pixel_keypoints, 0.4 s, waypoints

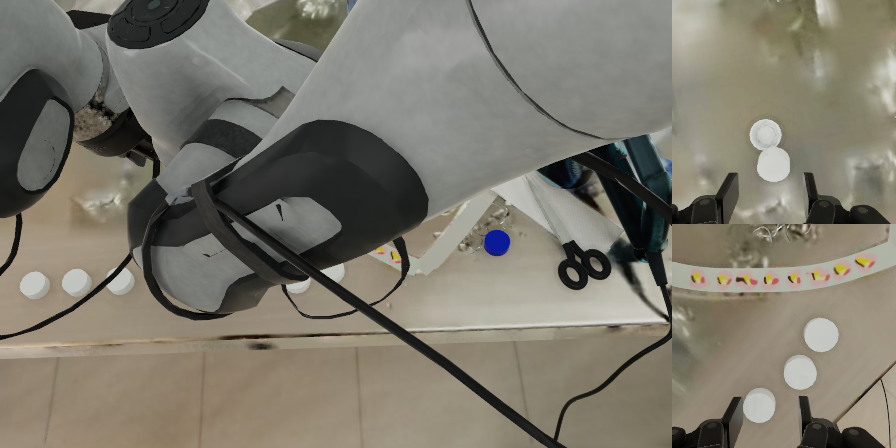R -77 33 724, 10 47 88, 66 63 -41, 45. L -204 -75 793, 16 23 96, 96 18 -21, 52. Camera 700, -10 -47 -88

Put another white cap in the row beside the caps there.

R403462500409515501448578499 L280347500357413499299399500
